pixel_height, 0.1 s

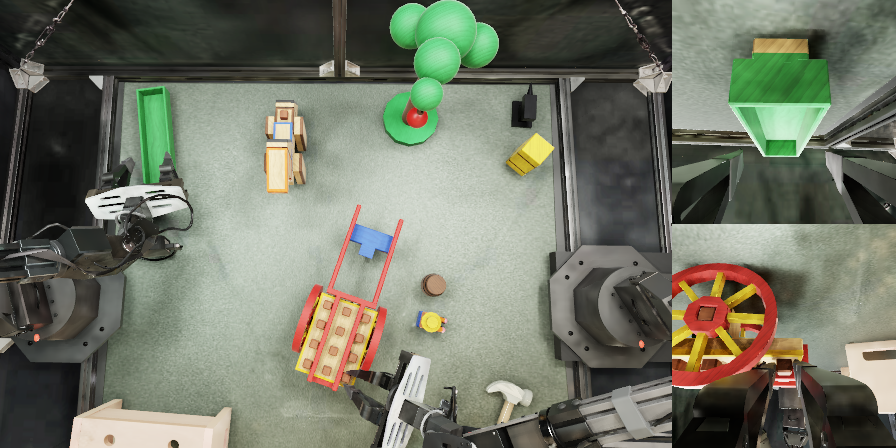R 21 759 -132, -66 71 24, -33 1 -94, 13. L -327 796 229, -11 64 76, -99 0 -14, 57. Camera 861, 0 99 15, 100 0 0

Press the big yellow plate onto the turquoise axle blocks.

R352381102500500500487 L151160063500500500501
